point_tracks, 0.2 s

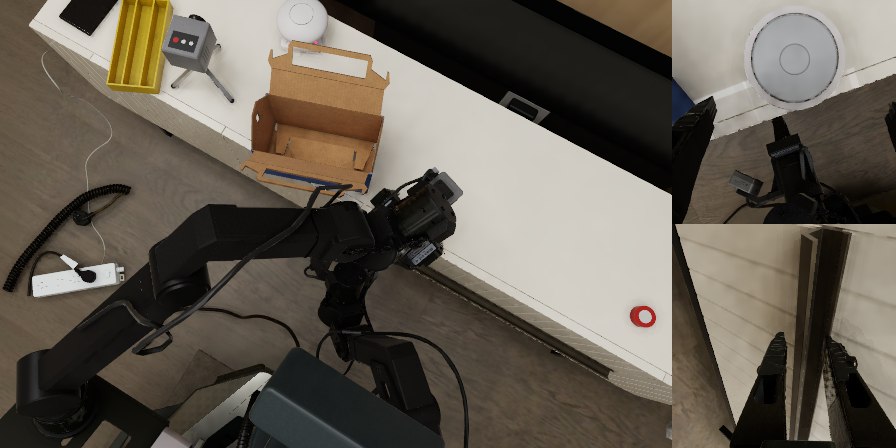R 80 52 1026, 39 -58 71, 31 -65 -70, 23. L 128 -5 784, 41 -18 90, 64 75 -14, 100. Camera 869, 0 -18 -98
0: (353.3, 287.1, 0.941)
1: (370.5, 254.8, 1.042)
2: (378.0, 242.1, 1.011)
10: (393.2, 236.6, 0.677)
11: (440.9, 249.6, 0.776)
12: (391.3, 193.2, 0.792)

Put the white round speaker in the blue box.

0: (353.4, 287.0, 0.941)
1: (372.6, 251.4, 1.034)
2: (376.1, 245.6, 1.020)
10: (395.2, 234.7, 0.686)
11: (442.5, 248.1, 0.785)
12: (392.9, 191.8, 0.801)
